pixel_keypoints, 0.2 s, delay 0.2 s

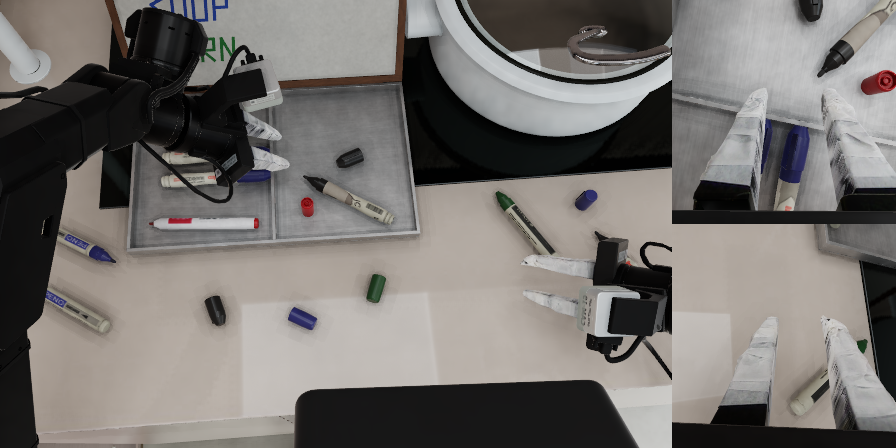R 216 61 626, -78 -12 61, 6 -99 -12, 30. L -73 -92 694, 66 9 74, 27 90 -35, 35. Camera 684, 0 -35 -94

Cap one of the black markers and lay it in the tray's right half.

R850633507723615507737544515 L416354488497410496481349497
